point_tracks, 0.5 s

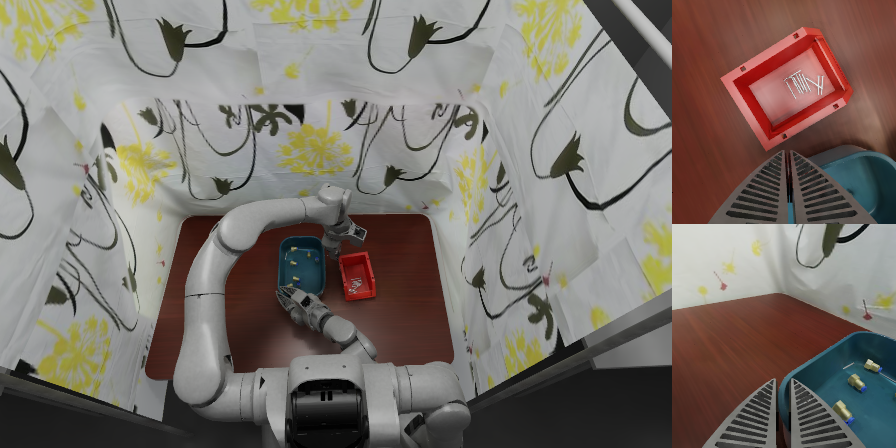R -187 233 1314, -66 -25 71, 64 -68 35, 12. L 0 114 1338, 0 55 84, -35 78 -52, 2. Camera 1289, 1 -55 -83
0: (302.3, 306.2, 1.229)
1: (278.2, 295.5, 1.308)
2: (284.7, 288.5, 1.320)
10: (336.0, 238.9, 1.238)
11: (334.8, 259.3, 1.332)
12: (337.0, 254.0, 1.344)

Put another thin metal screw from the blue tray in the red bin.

0: (302.3, 306.2, 1.229)
1: (278.6, 295.1, 1.309)
2: (284.3, 288.9, 1.319)
10: (359.1, 247.3, 1.231)
11: (356.5, 267.2, 1.325)
12: (357.6, 262.1, 1.337)
